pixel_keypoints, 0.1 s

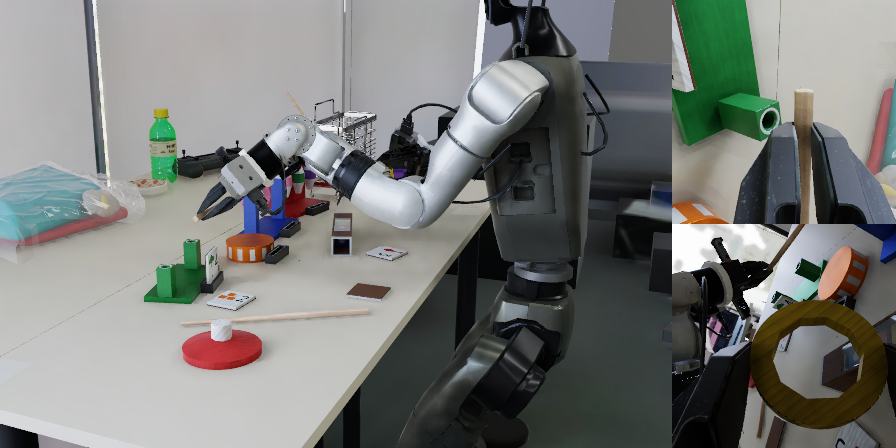R 75 -85 1364, -89 23 -39, -11 72 68, 55. L -188 -17 1163, -76 63 14, -64 -77 -2, 7. Camera 400, 0 -96 -27

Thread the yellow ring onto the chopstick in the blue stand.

R582412505522401513519448503 L433403500366475500376490500
